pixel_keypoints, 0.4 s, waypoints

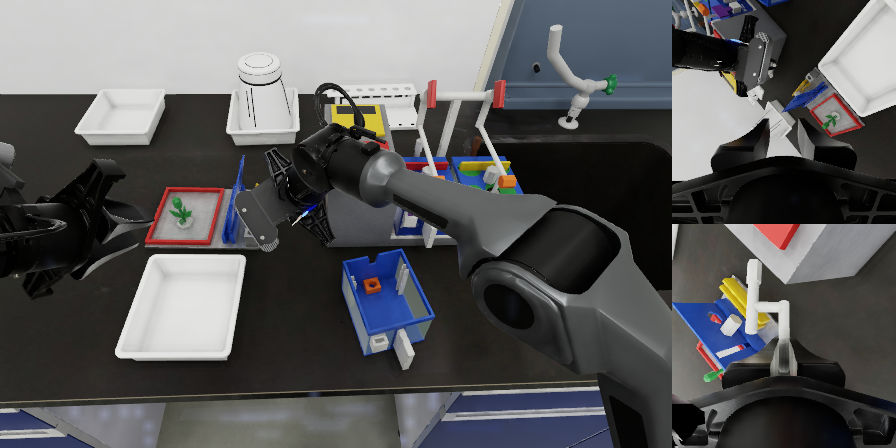R -76 -24 650, -29 24 93, 55 84 -4, 9. L -219 4 421, 37 -9 92, -64 69 33, 29. Camera 604, 3 -66 -75

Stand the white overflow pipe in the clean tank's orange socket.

R492410446451445433449463423 L227476537361507466364444489
